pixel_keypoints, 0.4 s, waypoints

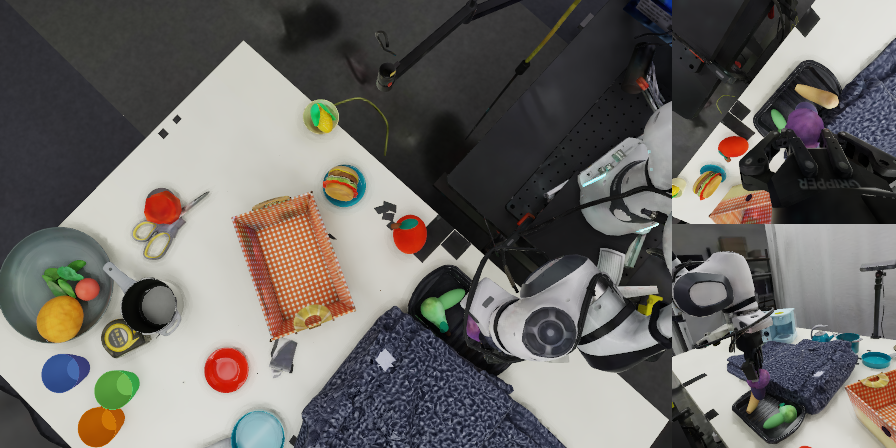R 285 195 1065, 0 15 99, 0 99 -15, 37. Camera 1215, 0 -14 -99

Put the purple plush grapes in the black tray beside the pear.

R657653516639641512640656517
